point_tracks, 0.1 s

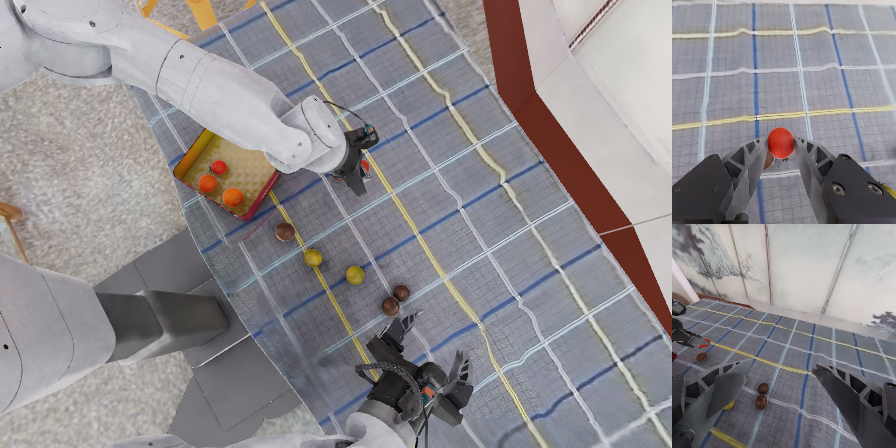R 148 164 611, 56 -49 67, 74 66 -14, 79. L 48 -112 836, 39 6 92, 42 88 -23, 27. Camera 878, 0 -20 -98
0: (399.5, 400.0, 0.531)
1: (411.8, 313.3, 0.618)
2: (463.9, 360.8, 0.604)
10: (336.8, 155.6, 0.726)
11: (365.5, 178.1, 0.830)
12: (355.1, 157.9, 0.841)

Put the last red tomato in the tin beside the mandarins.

10: (321.2, 152.7, 0.710)
11: (350.9, 175.2, 0.816)
12: (340.1, 156.4, 0.827)
